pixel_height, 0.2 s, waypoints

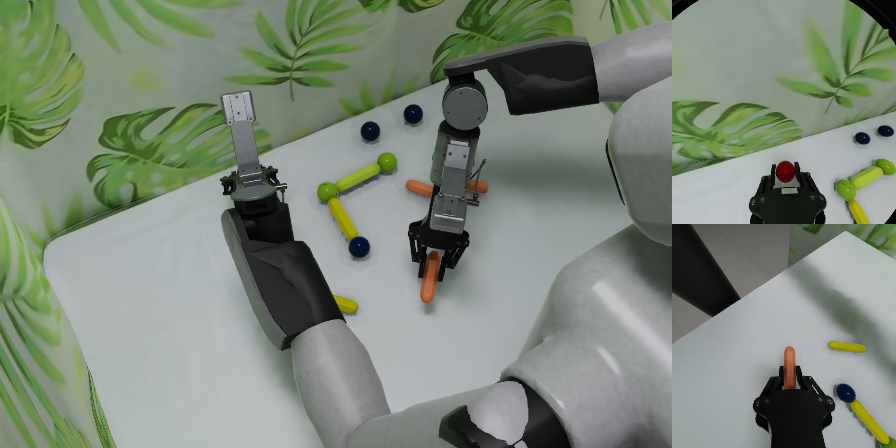R 139 1001 566, -13 82 -55, -98 -1 22, 21. L -146 991 738, -18 64 75, 97 0 23, 35. Camera 1063, 0 84 54, 100 0 0

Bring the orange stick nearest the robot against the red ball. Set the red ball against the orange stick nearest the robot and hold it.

R435271062499515500487 L272196072500522500488
